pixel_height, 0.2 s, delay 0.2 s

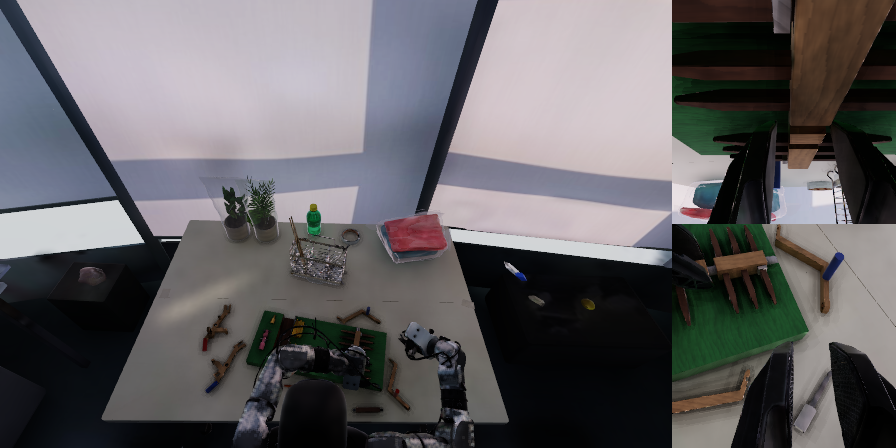R 235 941 419, -57 60 56, 54 -24 81, 20. L 90 1028 403, 9 86 50, -98 0 18, 31. Camera 1073, 2 73 69, 100 -3 0

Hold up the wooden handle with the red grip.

R404337132500500500501 L355353066500500500506
